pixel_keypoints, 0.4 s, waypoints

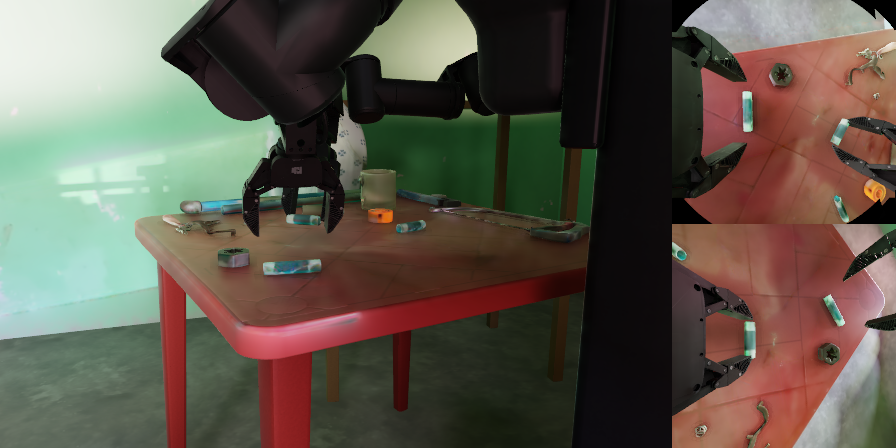R -64 -11 1135, -12 98 -13, -94 -7 35, 69. L -70 26 896, -6 86 51, 98 -4 20, 108. Camera 257, 0 -98 -20

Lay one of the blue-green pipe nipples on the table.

R477422504487509505452505503 L459469506494561507417569507
